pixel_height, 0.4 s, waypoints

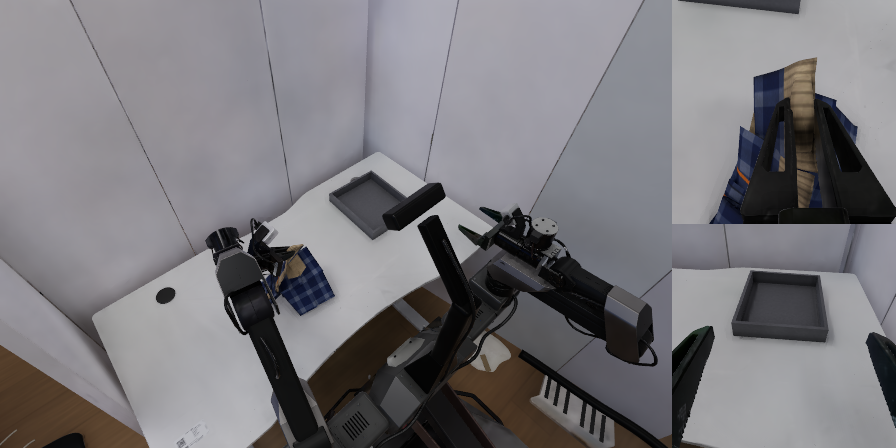R 362 772 693, -65 8 75, 76 0 65, 92. L -142 824 629, 68 42 60, 68 -6 -73, 12. Camera 1019, -1 75 66, 100 2 0

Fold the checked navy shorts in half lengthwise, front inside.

L259248267506470480488
